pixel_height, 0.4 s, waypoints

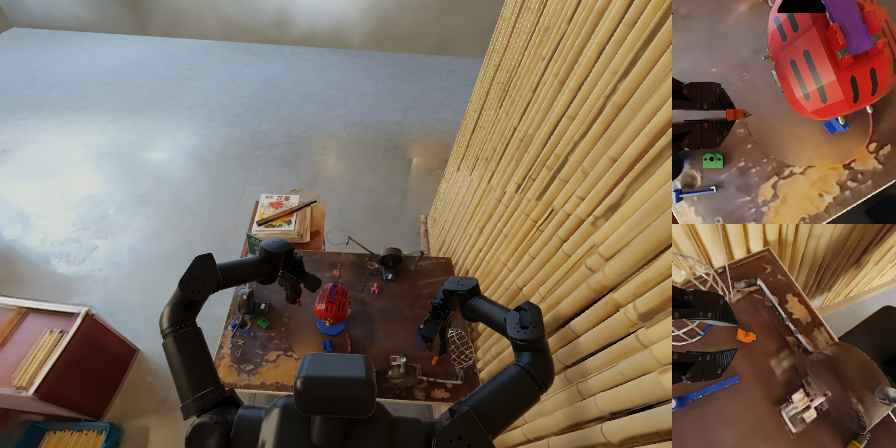R 399 1196 434, 14 94 -30, -78 30 55, 29. L -134 1117 590, 0 100 -1, -60 -1 -80, 8. Camera 1261, 2 75 66, 100 -2 0

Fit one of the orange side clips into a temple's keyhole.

R437349065500500500501 L297303137500464501492
